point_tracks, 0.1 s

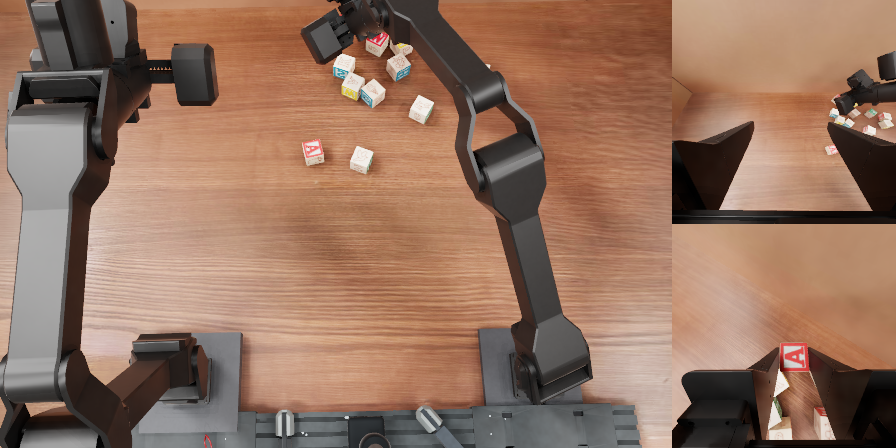R 12 -334 963, -35 -21 91, 80 -57 18, 29. L -221 -193 675, 1 -52 85, 100 -1 -1, 86. Camera 894, -1 -31 -95
0: (372.6, 14.8, 0.854)
1: (331.1, 30.7, 0.958)
2: (354.6, 16.0, 0.967)
10: (111.8, 91.8, 0.573)
11: (191.7, 58.1, 0.675)
12: (101.2, 58.8, 0.676)

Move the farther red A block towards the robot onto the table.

0: (369.5, 24.9, 0.844)
1: (328.4, 43.2, 0.949)
2: (348.8, 28.0, 0.958)
